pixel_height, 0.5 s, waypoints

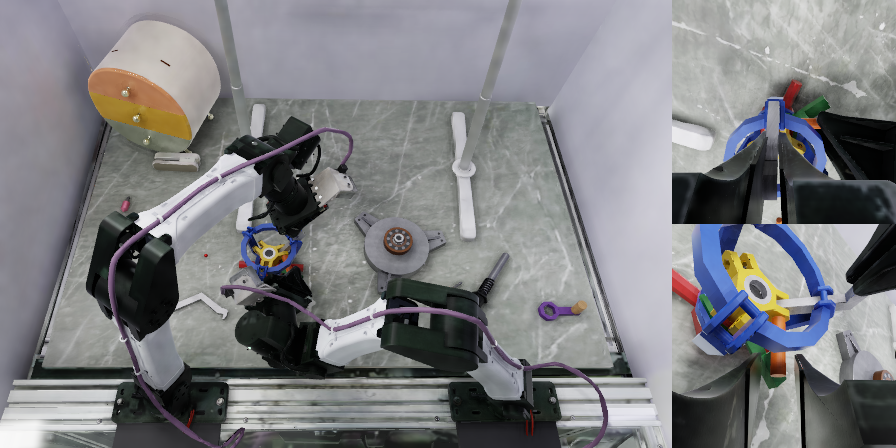R -64 890 406, -17 18 97, 71 -66 25, 27. L -49 820 471, 35 93 12, 35 -1 -94, 9. Camera 954, 3 86 51, 100 -4 0

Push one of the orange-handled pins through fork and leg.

R296289075500500502501 L295224138500482500491
